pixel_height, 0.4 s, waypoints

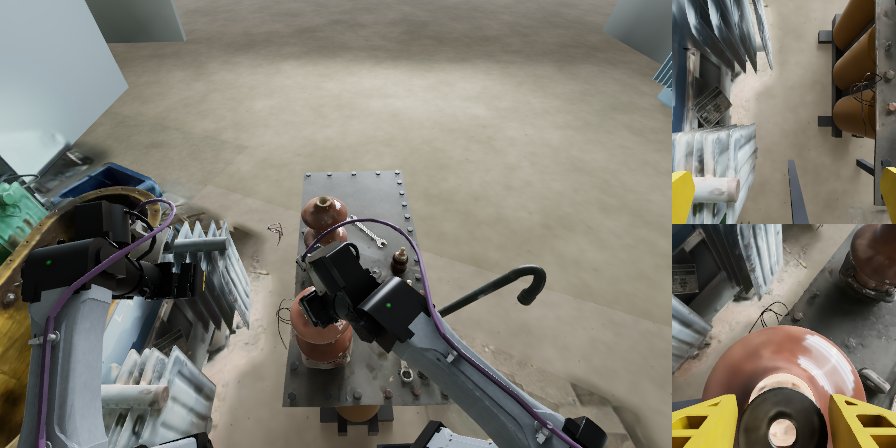R -43 558 318, -41 74 53, 79 0 61, 42. L -336 525 331, -1 89 46, 100 -1 4, 93. Camera 829, -2 74 67, 100 2 0

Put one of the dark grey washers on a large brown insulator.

R317297255499500498496 L169283304
